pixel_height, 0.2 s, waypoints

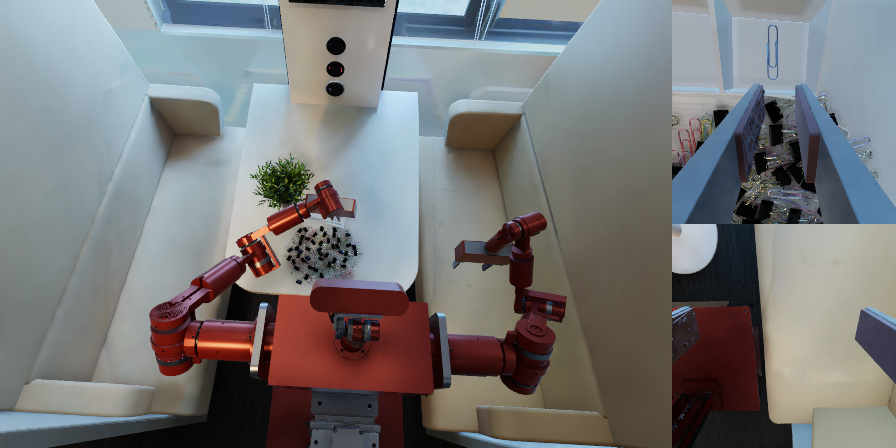R 482 1111 411, 1 100 4, 100 0 -8, 94. L 25 1127 602, 14 97 19, 98 -10 -19, 18. Camera 1201, 2 89 45, 100 -2 0

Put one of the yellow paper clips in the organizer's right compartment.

R470266090 L332233065492498506499
